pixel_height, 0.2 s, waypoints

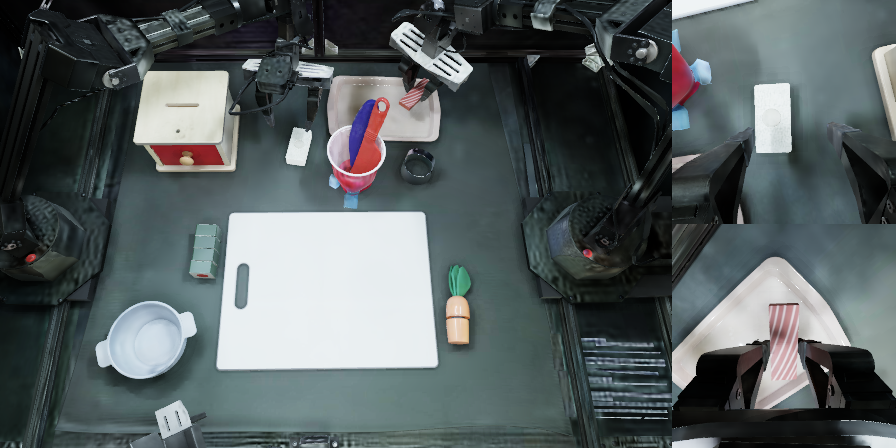R 164 707 544, -1 100 1, 73 1 -68, 24. L -78 702 467, -6 85 -52, -99 2 15, 58. Camera 766, 1 93 36, 100 -1 0

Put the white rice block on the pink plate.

R441086070500540502476 L300131032502501499501
